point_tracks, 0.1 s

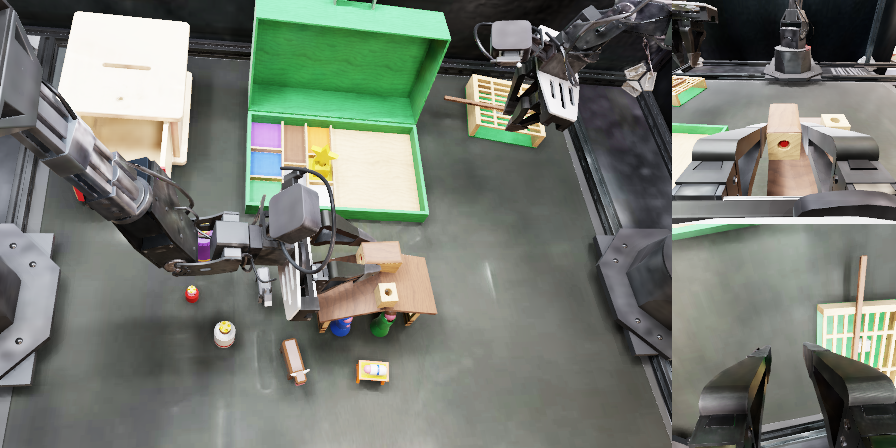R 253 -153 826, -37 42 83, 8 -88 48, 24. L 39 37 669, 94 4 33, 13 88 -46, 28. Camera 700, 19 -47 -86
0: (569.7, 64.3, 0.727)
1: (511.8, 130.3, 0.816)
2: (509.7, 106.4, 0.837)
10: (268.6, 253.1, 0.629)
11: (372.2, 274.0, 0.658)
12: (366.0, 237.0, 0.680)

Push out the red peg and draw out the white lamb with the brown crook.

0: (571.4, 60.2, 0.746)
1: (516.7, 127.1, 0.833)
2: (513.4, 104.0, 0.855)
10: (267.4, 254.3, 0.630)
11: (369.9, 270.2, 0.662)
12: (365.4, 243.3, 0.678)
